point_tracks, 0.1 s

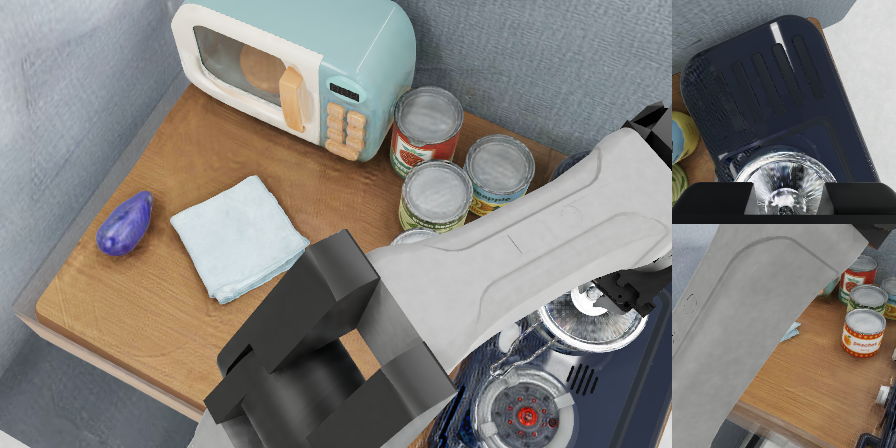R 220 59 710, 20 24 95, 64 70 -31, 11. Camera 769, 0 -41 -91
0: (607.4, 266.5, 0.596)
1: (579.1, 279.6, 0.715)
2: (606.0, 306.1, 0.705)

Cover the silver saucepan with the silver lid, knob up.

0: (608.0, 265.3, 0.595)
1: (573.8, 273.1, 0.716)
2: (611.8, 309.9, 0.703)
